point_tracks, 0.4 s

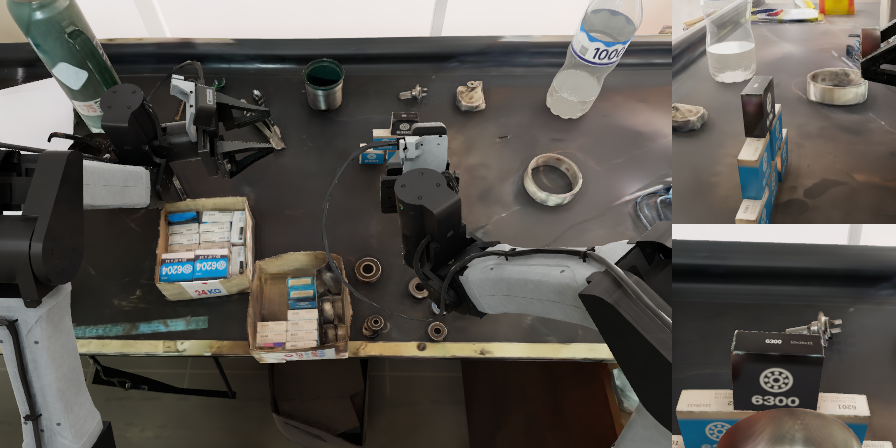R 113 -103 709, 2 -75 67, 100 -4 -7, 37. L -110 -140 723, 99 -15 5, 15 87 -47, 66. Camera 708, -3 -49 -87
0: (421.4, 213.6, 0.629)
1: (393.4, 154.7, 0.711)
2: (432.7, 152.7, 0.707)
10: (181.8, 141.5, 0.718)
11: (264.5, 153.5, 0.703)
12: (260.0, 108.8, 0.744)

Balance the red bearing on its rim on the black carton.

0: (417.9, 207.3, 0.633)
1: (393.0, 146.0, 0.710)
2: (429.1, 145.8, 0.708)
10: (181.8, 141.6, 0.718)
11: (264.6, 153.6, 0.703)
12: (260.0, 108.7, 0.744)
